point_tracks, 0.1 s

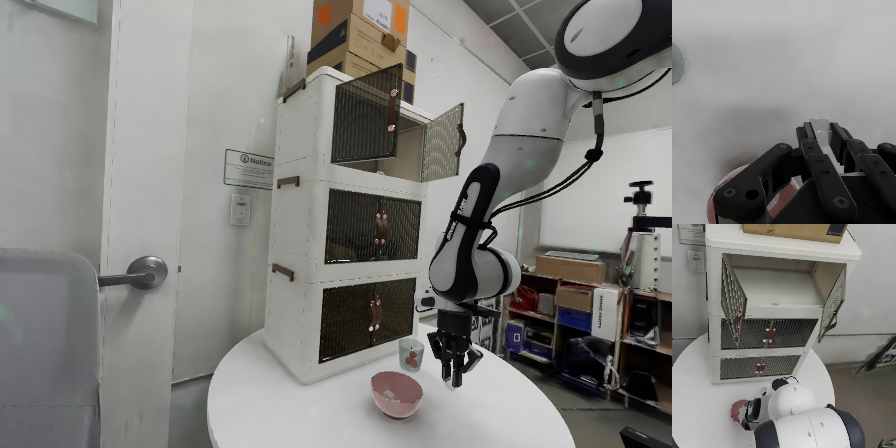R 272 362 632, -4 100 1, 52 3 -85, 21. Camera 442, 7 -100 -2
0: (453.7, 326.8, 0.632)
1: (444.1, 373.2, 0.650)
2: (459.5, 382.1, 0.615)

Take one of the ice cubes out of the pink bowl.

0: (461.2, 334.3, 0.631)
1: (453.7, 382.2, 0.642)
2: (461.7, 386.9, 0.625)
